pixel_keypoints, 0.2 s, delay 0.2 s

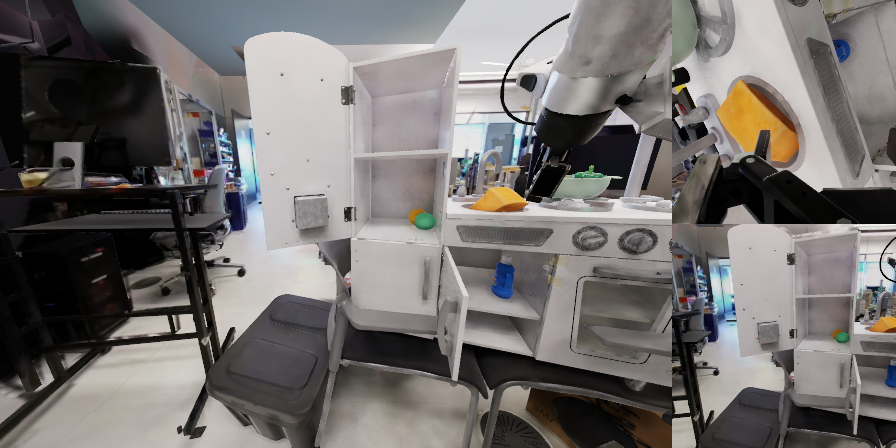R 394 -77 423, 33 57 75, -53 77 -35, 84. Camera 380, -3 -97 -24

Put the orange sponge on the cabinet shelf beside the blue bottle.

R713342598683405589694450553
